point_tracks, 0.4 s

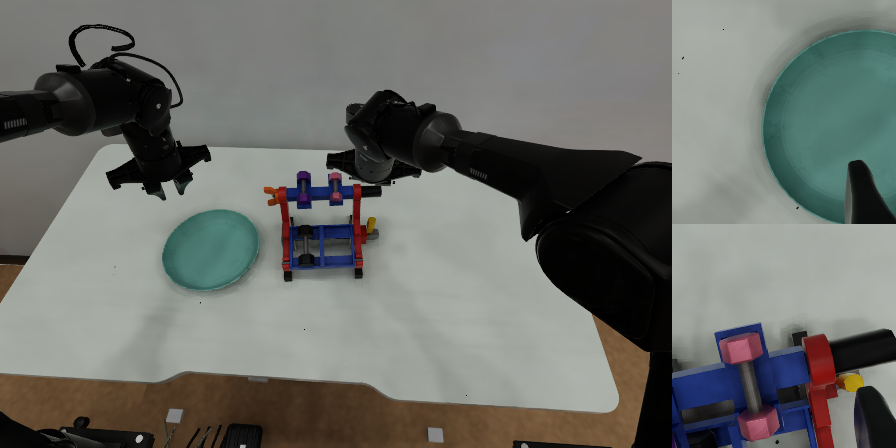R 61 -80 616, 6 16 99, 99 11 -7, 16. L -281 -59 599, -22 42 88, 85 -36 38, 23. Camera 658, 0 -58 -82
0: (374.4, 153.4, 0.498)
1: (360.6, 176.9, 0.618)
2: (381.1, 178.9, 0.615)
10: (153.7, 145.6, 0.493)
11: (183.3, 184.9, 0.607)
12: (157.4, 193.1, 0.591)

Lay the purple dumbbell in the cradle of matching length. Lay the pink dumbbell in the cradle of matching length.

0: (421.3, 148.7, 0.497)
1: (403.8, 174.2, 0.617)
2: (424.0, 177.5, 0.611)
10: (153.7, 145.6, 0.493)
11: (183.6, 185.0, 0.607)
12: (157.4, 193.3, 0.591)
